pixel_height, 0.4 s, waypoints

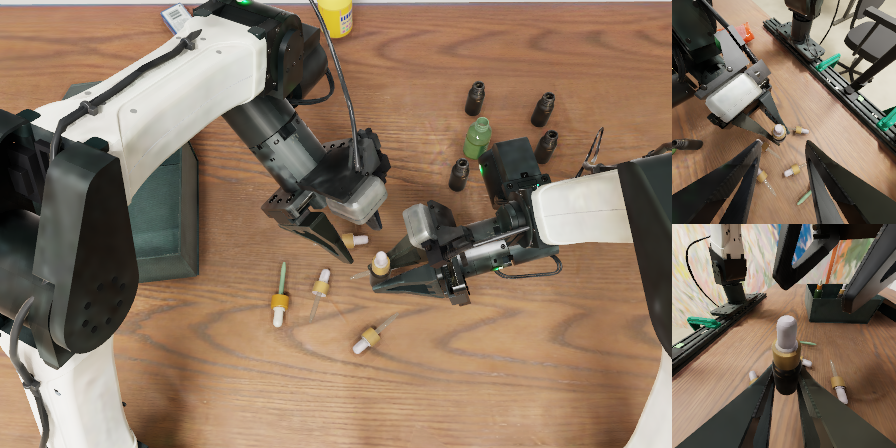R 21 628 240, -95 25 -17, -17 1 98, 22. L -5 550 254, 55 68 -48, -62 -5 -78, 46. Camera 711, -5 90 44, 100 5 0

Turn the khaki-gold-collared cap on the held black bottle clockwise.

R382275083500500500488 L363229168501499495501
